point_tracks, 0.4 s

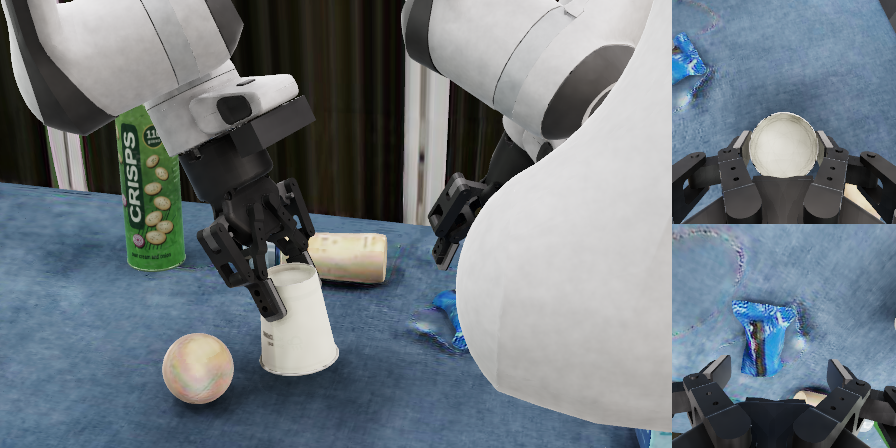R 146 38 1065, -29 75 60, -93 -7 -36, 85. L -43 61 994, 43 89 14, -47 35 -81, 55. Camera 550, 0 -91 -41
0: (531.9, 167.9, 0.993)
1: (529.4, 265.4, 1.084)
2: (435.9, 259.5, 1.046)
10: (231.8, 172.6, 0.978)
11: (267.8, 306.7, 0.964)
12: (308.9, 274.4, 1.025)

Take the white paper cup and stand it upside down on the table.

0: (513.0, 180.8, 1.004)
1: (532.3, 276.6, 1.089)
2: (435.2, 282.2, 1.060)
10: (243.1, 181.7, 0.975)
11: (278.5, 309.9, 0.985)
12: (298.2, 294.7, 1.013)
